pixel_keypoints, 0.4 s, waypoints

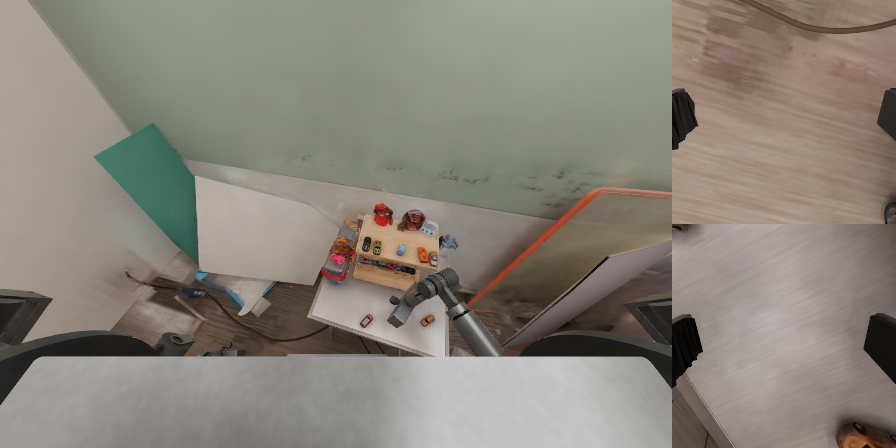R 252 373 918, -10 57 81, 65 -58 49, 85. L -522 661 1116, 1 46 89, 100 -1 -1, 96. Base. Camera 1006, 0 -64 -77

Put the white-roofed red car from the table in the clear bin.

R536629486521655489539624491 L388695500410692500388692500 B500500500
